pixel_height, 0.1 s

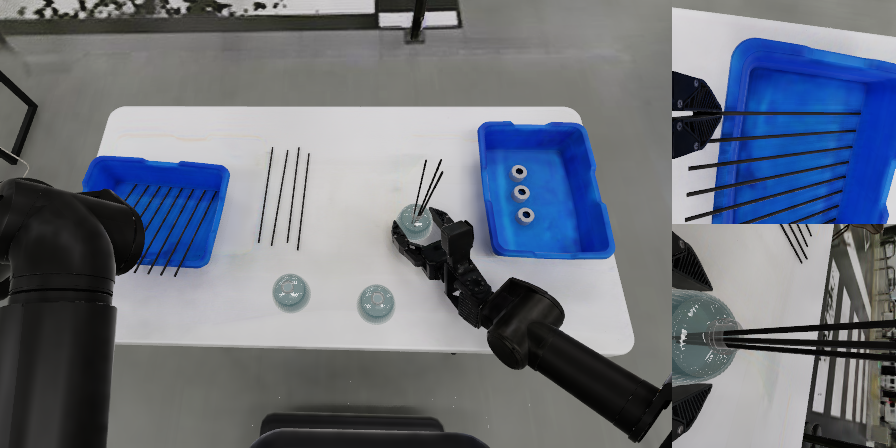R 140 834 370, -33 41 85, 93 0 36, 80. L -527 757 248, 20 91 35, 98 -21 -2, 3. Camera 856, -3 92 39, 100 3 0

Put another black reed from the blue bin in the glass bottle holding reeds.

R412217022500500500480 L081263099499501500497
